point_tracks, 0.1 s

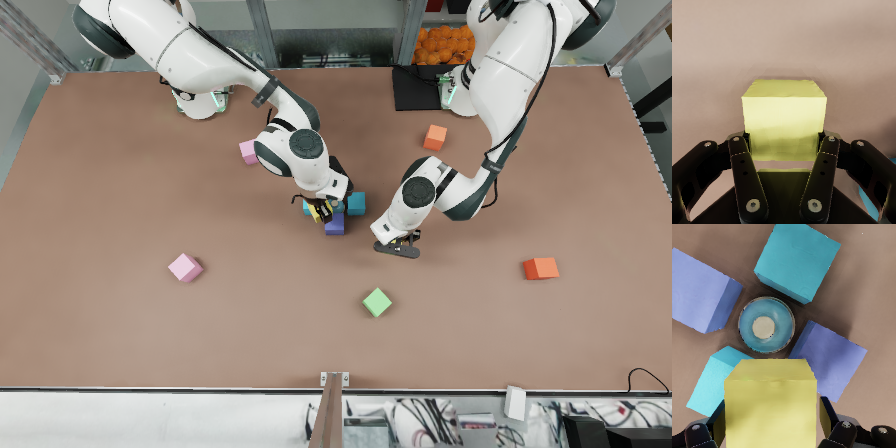R -55 -47 911, 2 33 94, 49 82 -30, 76. L 182 48 934, 2 33 94, -98 -19 9, 58. Camera 935, -2 -33 -94
0: (315.4, 193.0, 0.798)
1: (311.6, 197.5, 0.925)
2: (325.8, 221.7, 0.896)
10: (398.5, 226.9, 0.821)
11: (379.9, 236.3, 0.937)
12: (403.5, 241.0, 0.931)

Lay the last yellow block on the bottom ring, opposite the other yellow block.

0: (315.2, 192.7, 0.798)
1: (310.4, 195.7, 0.927)
2: (326.6, 223.0, 0.895)
10: (398.6, 227.3, 0.818)
11: (386.1, 238.0, 0.933)
12: (397.4, 240.1, 0.930)
